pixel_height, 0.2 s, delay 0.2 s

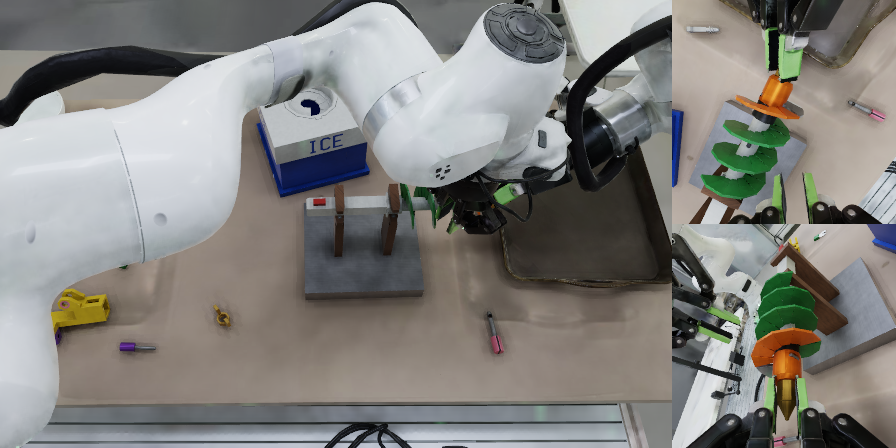R 257 702 467, -84 34 -41, -4 73 69, 18. L 165 656 399, 2 100 9, 59 6 -80, 17. Camera 858, 1 86 51, 100 -2 0

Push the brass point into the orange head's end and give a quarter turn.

R499196158525501502482 L450217202500500500499
